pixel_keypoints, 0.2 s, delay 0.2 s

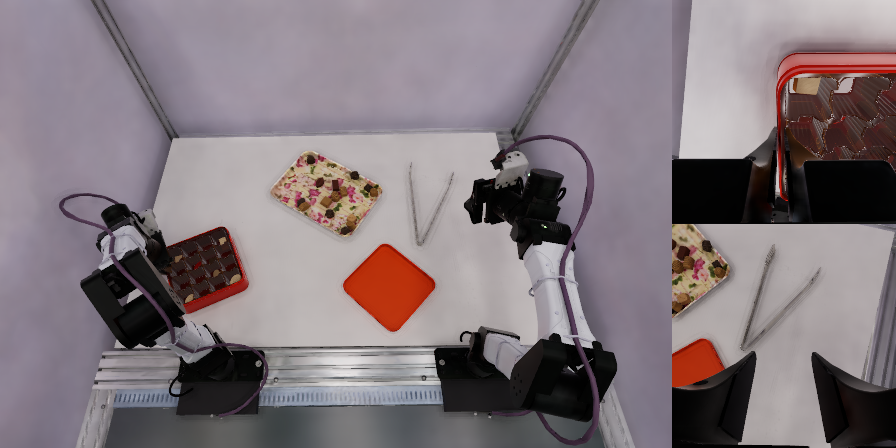R 340 -55 887, -22 -46 86, 96 -24 12, 61. L -447 118 990, -11 24 97, 91 -37 19, 8. Camera 966, -2 -50 -87

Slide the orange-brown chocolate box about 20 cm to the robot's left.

R675500500629470501658459499 L312554501332561500324565502
